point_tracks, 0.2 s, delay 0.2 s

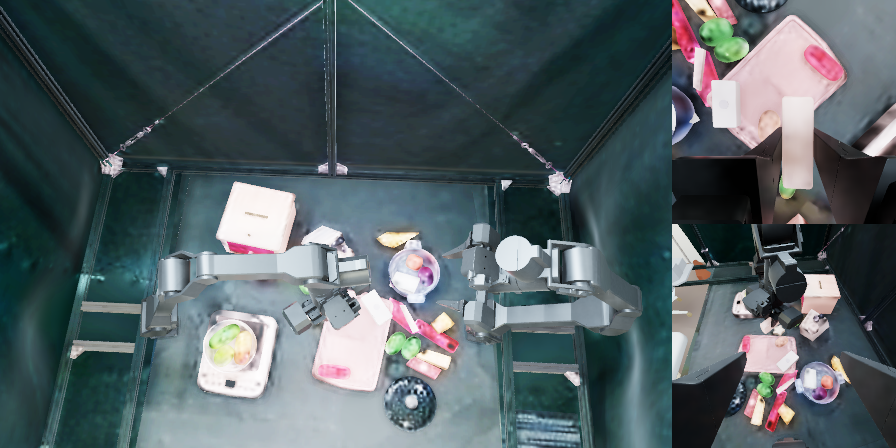R 204 101 1039, -76 11 64, 19 -91 38, 86. L -10 195 1236, 15 56 82, -83 52 -20, 19. Camera 1349, -1 -37 -93
0: (508.6, 275.5, 0.962)
1: (443.2, 306.7, 1.019)
2: (449.7, 252.4, 1.059)
10: (322.2, 287.8, 1.138)
11: (324.1, 318.1, 1.232)
12: (339.0, 308.3, 1.240)

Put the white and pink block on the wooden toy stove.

10: (283.7, 241.6, 1.153)
11: (296.0, 271.7, 1.250)
12: (303.4, 262.1, 1.258)
